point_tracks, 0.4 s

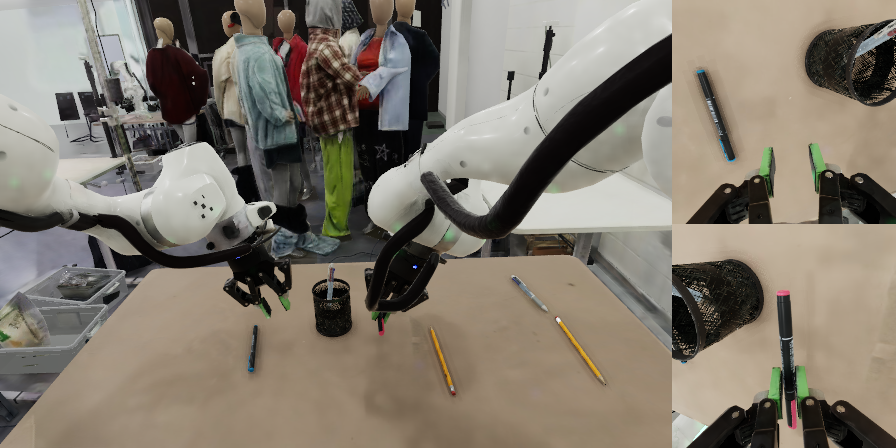R 90 180 787, -34 84 43, 94 33 11, 10. L -116 163 770, 38 84 40, 93 -36 -12, 31. Camera 579, -7 -90 -43
0: (406.1, 266.5, 0.736)
1: (374.1, 311.7, 0.786)
2: (387.7, 316.2, 0.789)
10: (248.2, 258.1, 0.722)
11: (288.6, 302.9, 0.767)
12: (265.0, 311.6, 0.773)

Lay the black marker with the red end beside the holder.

0: (400.2, 265.6, 0.789)
1: (376.1, 310.1, 0.840)
2: (385.1, 312.5, 0.841)
10: (245.8, 262.9, 0.746)
11: (278.7, 308.9, 0.795)
12: (255.0, 315.2, 0.797)
